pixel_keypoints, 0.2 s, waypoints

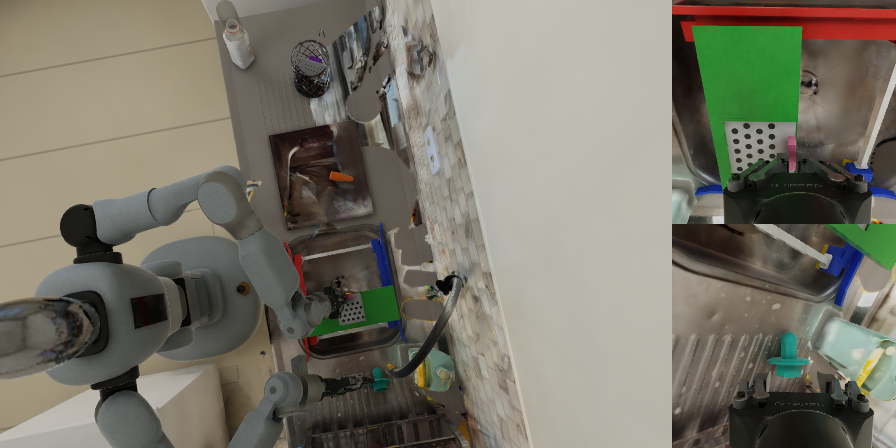R 86 471 1343, 76 15 63, 60 -53 -60, 57. L 31 222 1377, 42 0 91, -21 -97 9, 9. Camera 1456, 1 -9 -100

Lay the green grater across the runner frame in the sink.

R500743500522746502540732499 L493619500509604500511614500
